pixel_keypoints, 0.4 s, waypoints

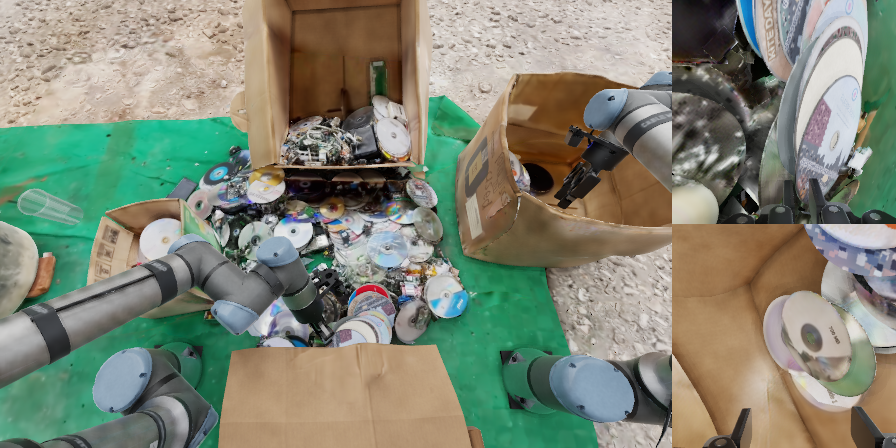R 603 -61 801, -33 76 56, 48 -37 80, 69. L -26 293 764, 30 78 55, 55 33 -76, 14. Camera 889, -1 -39 -92

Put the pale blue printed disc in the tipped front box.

R828320291783404307772394315 L476631498494679502489669494
